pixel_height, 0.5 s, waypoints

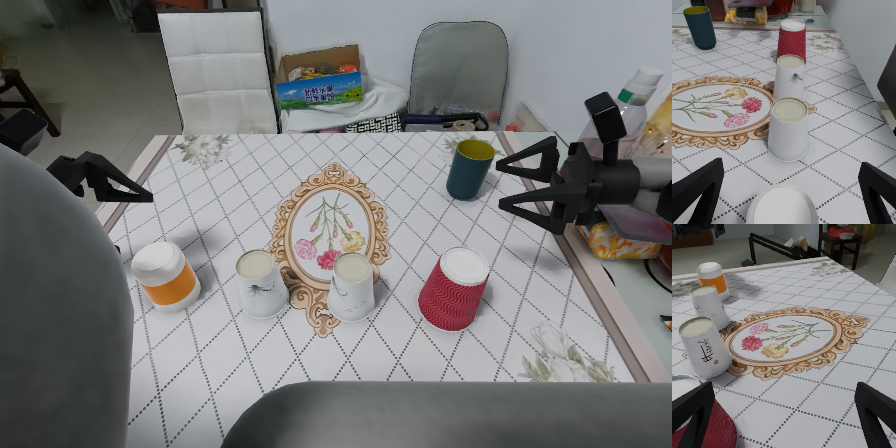R 234 289 358, -93 23 27, 29 4 96, 89. L -253 284 282, 94 33 -3, -3 -1 -100, 87. Base. Camera 452, 0 72 70, 100 0 0

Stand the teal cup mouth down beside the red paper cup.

R520163156498525493501 L127219171500500499501 B500500500
